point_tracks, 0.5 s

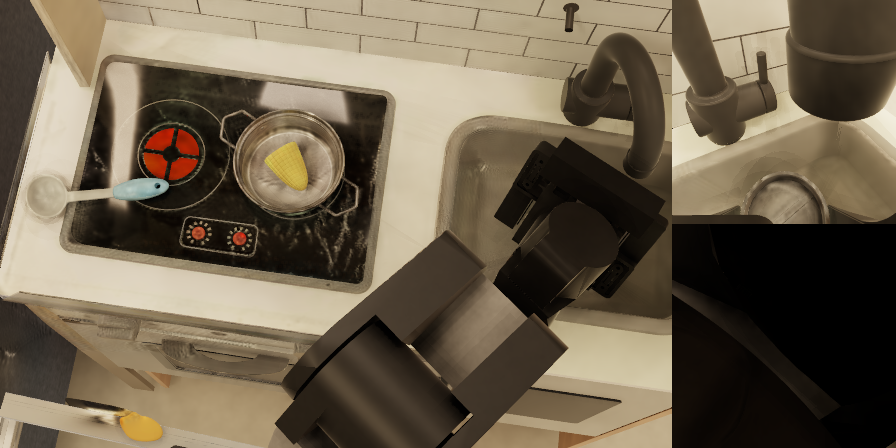R 230 -13 952, 53 -57 62, 81 56 -17, 74. Camera 876, 0 -29 -96
0: (529.7, 288.6, 0.877)
1: (540.0, 182.0, 0.960)
2: (625.7, 238.1, 0.944)

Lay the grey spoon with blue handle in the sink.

0: (500.0, 304.9, 0.832)
1: (518.0, 197.5, 0.919)
2: (603.5, 261.5, 0.902)
